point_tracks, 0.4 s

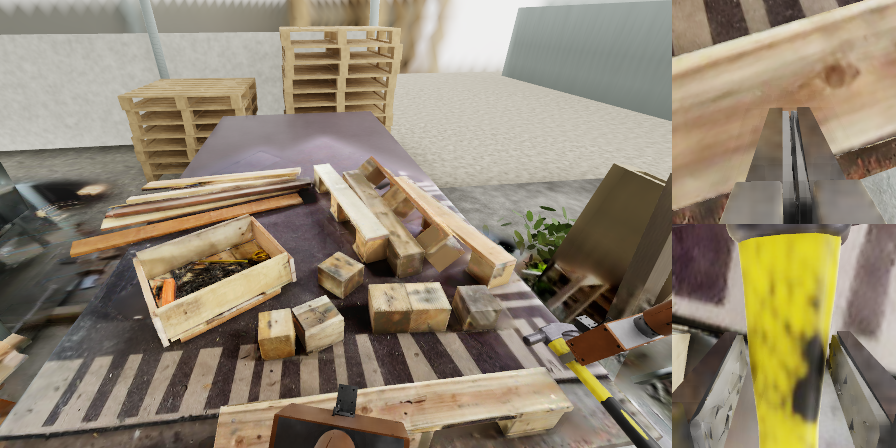R 472 263 637, -23 62 75, 94 -8 34, 28. L 17 302 494, 10 36 93, 99 9 -15, 0. Base. Camera 645, 0 -84 -54
0: (627.8, 334.3, 0.547)
1: (564.6, 358.9, 0.629)
2: (581.2, 353.6, 0.645)
10: (340.0, 441.0, 0.382)
11: (353.7, 421.1, 0.492)
12: (340.8, 418.8, 0.495)
base: (0.000, 0.000, 0.000)

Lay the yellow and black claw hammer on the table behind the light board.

0: (627.7, 334.4, 0.547)
1: (569.6, 357.5, 0.633)
2: (576.4, 355.2, 0.640)
10: (339.9, 440.8, 0.383)
11: (353.6, 420.9, 0.492)
12: (340.8, 418.6, 0.495)
base: (0.017, 0.010, -0.013)
